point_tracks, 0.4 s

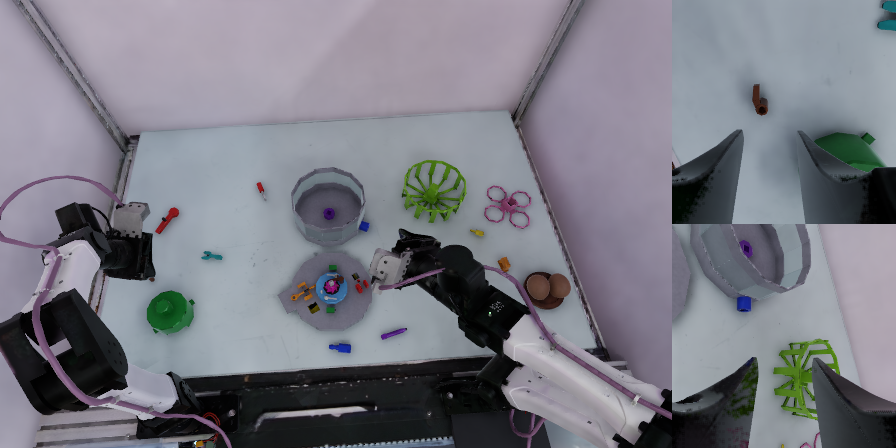R 124 36 821, -61 -45 65, 27 -89 -37, 36. L -436 102 928, 8 6 99, 99 12 -9, 37. Camera 923, -1 -49 -87
0: (445.4, 274.4, 0.743)
1: (394.0, 254.3, 0.831)
2: (403.0, 229.8, 0.811)
10: (108.9, 271.9, 0.809)
11: (154.3, 270.8, 0.925)
12: (130.5, 267.5, 0.930)

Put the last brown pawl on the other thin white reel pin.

0: (421.4, 271.9, 0.766)
1: (367.8, 248.1, 0.834)
2: (373.5, 227.7, 0.799)
10: (105.7, 272.0, 0.824)
11: (151.9, 267.7, 0.940)
12: (129.6, 263.6, 0.946)
